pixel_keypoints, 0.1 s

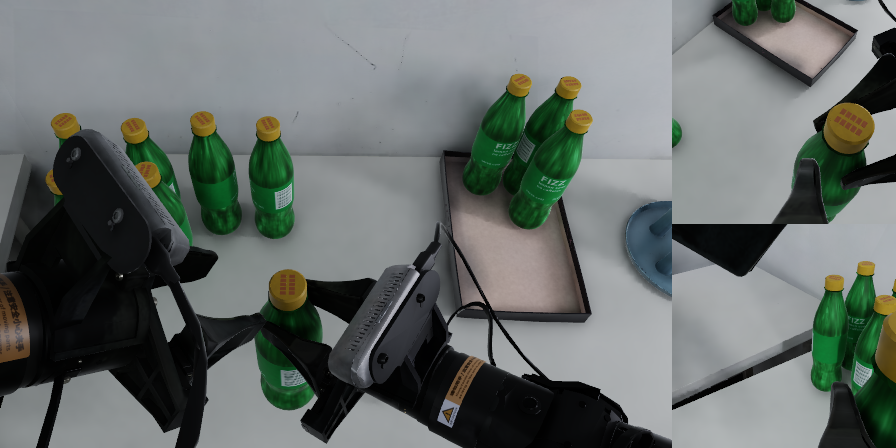R -36 70 454, -84 -32 45, 53 -69 50, 37. L -76 48 373, 59 -1 81, 60 67 -43, 52. Camera 721, 5 -56 -83

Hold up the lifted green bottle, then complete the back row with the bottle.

R591726499449642519463613478 L201652500416674497357548502
